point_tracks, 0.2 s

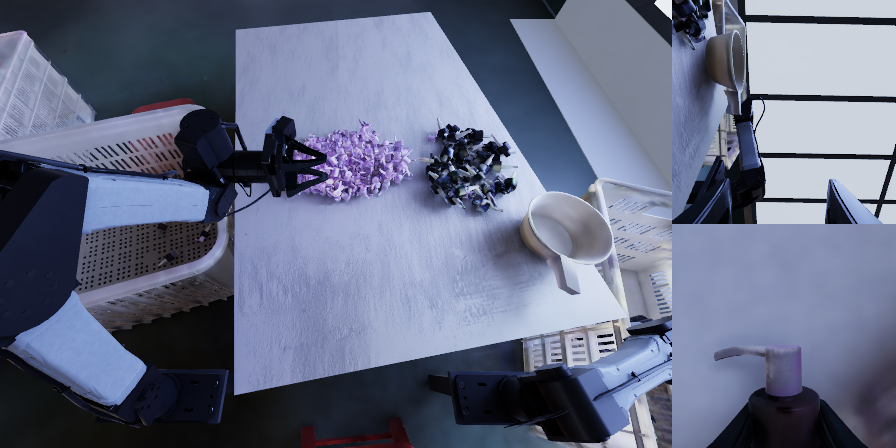R 792 347 889, 29 23 93, 87 35 -35, 29. L -29 -100 473, 100 1 1, 1 -47 -88, 46. Camera 572, 0 -46 -89
0: (596.3, 333.9, 0.777)
1: (565.3, 324.8, 0.897)
2: (582.6, 332.0, 0.880)
10: (251.6, 167.2, 0.473)
11: (318.5, 154.7, 0.444)
12: (320.3, 179.3, 0.502)

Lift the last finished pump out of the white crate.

0: (610.4, 331.8, 0.756)
1: (580.5, 324.4, 0.872)
2: (587.8, 327.4, 0.866)
10: (250.6, 166.8, 0.473)
11: (317.4, 153.9, 0.445)
12: (319.3, 178.7, 0.503)
